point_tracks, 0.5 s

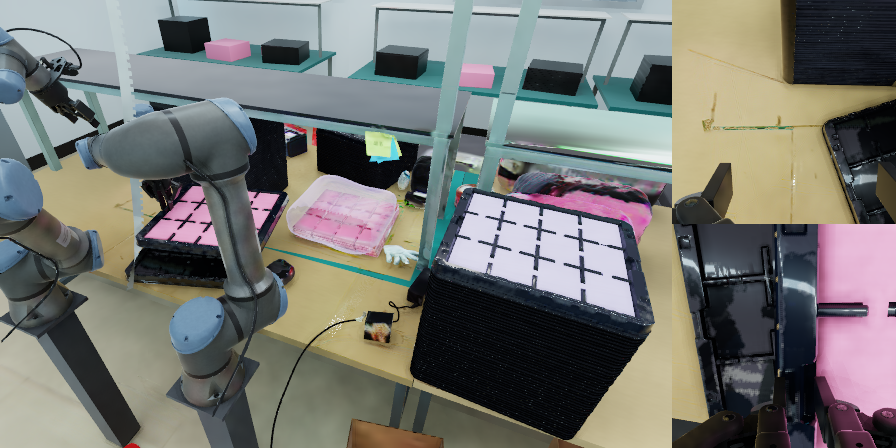R -546 -59 1241, -1 81 58, 98 11 -14, 19. L -774 -312 1196, 18 43 88, 92 23 -31, 87. Camera 877, 0 -81 -58
0: (157.0, 172.6, 1.171)
1: (161.3, 205.1, 1.243)
2: (172.5, 206.3, 1.238)
10: (55.2, 95.8, 1.090)
11: (99.8, 126.6, 1.179)
12: (74.9, 121.2, 1.212)

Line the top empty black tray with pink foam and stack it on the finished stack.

0: (184.8, 149.6, 1.089)
1: (190.9, 186.0, 1.161)
2: (196.9, 186.9, 1.157)
